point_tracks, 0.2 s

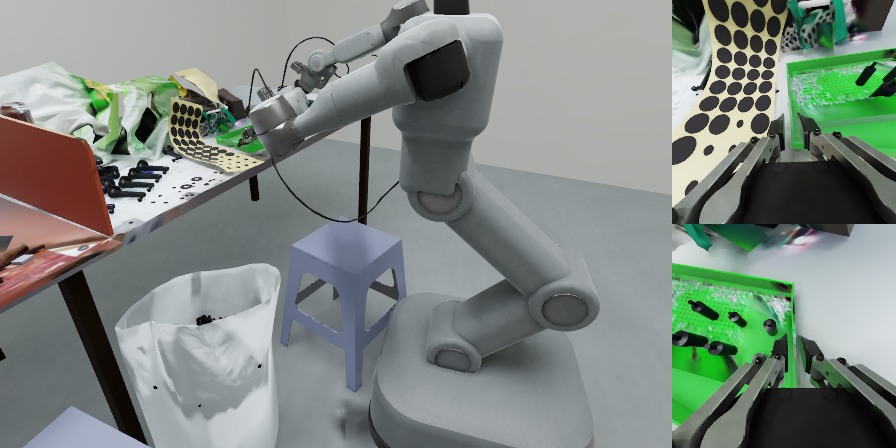R -226 -406 1636, -55 61 57, 34 -46 82, 18. L -327 -276 1408, -65 30 70, 59 -39 71, 17. Camera 472, 0 -87 -49
0: (294.5, 100.0, 1.567)
1: (277.8, 124.6, 1.620)
2: (282.1, 122.2, 1.651)
10: (259.7, 128.4, 1.324)
11: (245.9, 143.2, 1.422)
12: (237.9, 145.9, 1.395)

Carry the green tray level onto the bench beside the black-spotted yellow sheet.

0: (295.3, 91.6, 1.551)
1: (278.4, 116.8, 1.604)
2: (282.7, 114.4, 1.635)
10: (260.1, 119.0, 1.307)
11: (246.2, 134.5, 1.404)
12: (237.8, 137.2, 1.377)
